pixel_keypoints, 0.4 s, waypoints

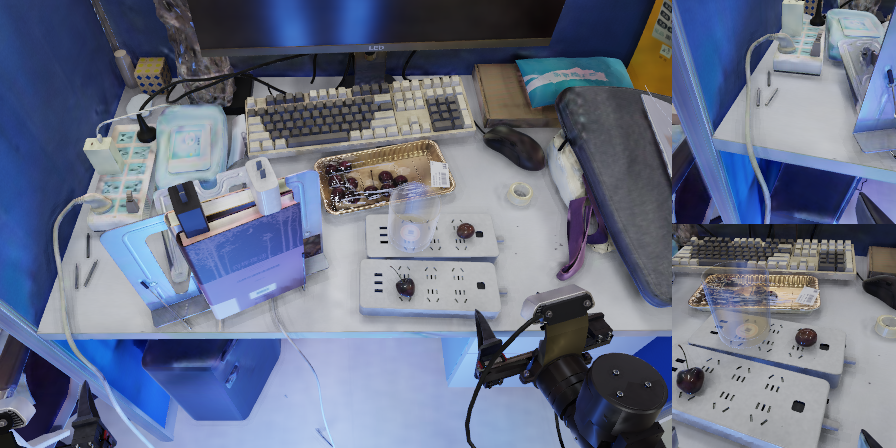R 225 110 642, -27 -59 76, 96 -22 17, 88. L -343 209 592, -20 -62 76, 98 -19 10, 88. Camera 718, -1 -57 -82

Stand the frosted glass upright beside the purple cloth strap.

R725714494632623508703598505
